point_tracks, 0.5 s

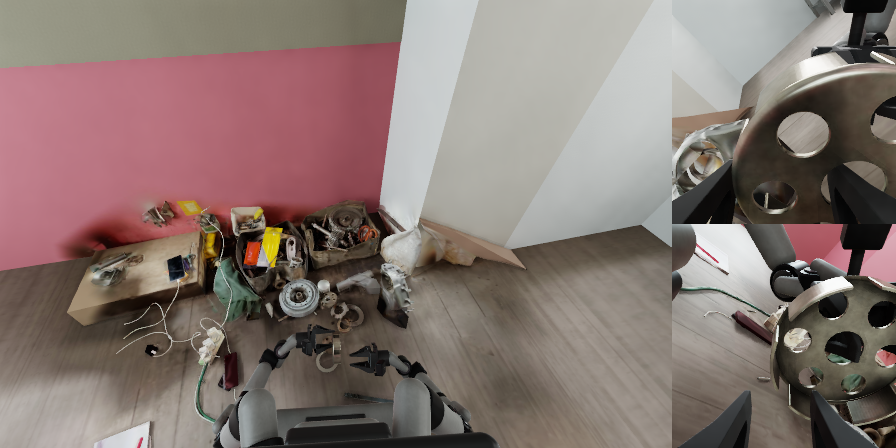R 62 508 1115, -100 3 -5, -4 -100 8, 32. L -14 429 1121, 100 -4 4, 5 99 -9, 47. Camera 1354, 0 -71 -71
0: (384.5, 358.2, 1.120)
1: (353.0, 367.1, 1.112)
2: (352.4, 352.9, 1.117)
10: (300.3, 340.2, 1.116)
11: (332.8, 347.4, 1.118)
12: (331.9, 329.2, 1.124)

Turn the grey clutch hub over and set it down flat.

0: (375.9, 359.8, 1.123)
1: (344.5, 368.7, 1.113)
2: (343.9, 355.3, 1.117)
10: (300.3, 340.2, 1.117)
11: (332.7, 345.1, 1.119)
12: (332.0, 331.5, 1.123)
